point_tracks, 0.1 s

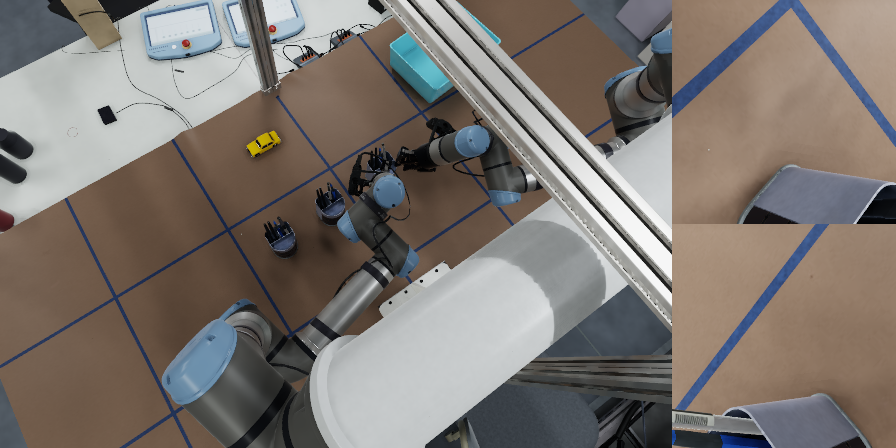R 207 -185 1360, -47 9 88, 84 33 42, 32. L 140 -137 1349, 4 -21 98, 19 -96 -21, 28. Camera 1361, 0 -30 -95
0: (427.3, 156.4, 1.255)
1: (395.6, 161.8, 1.349)
2: (408.6, 168.2, 1.371)
10: (383.6, 184.5, 1.232)
11: (382.7, 172.3, 1.344)
12: (379.4, 187.5, 1.354)

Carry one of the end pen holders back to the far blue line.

0: (425.5, 156.4, 1.261)
1: (394.1, 161.8, 1.356)
2: (407.1, 168.2, 1.378)
10: (382.8, 182.9, 1.237)
11: (382.0, 170.9, 1.349)
12: (378.7, 185.8, 1.359)
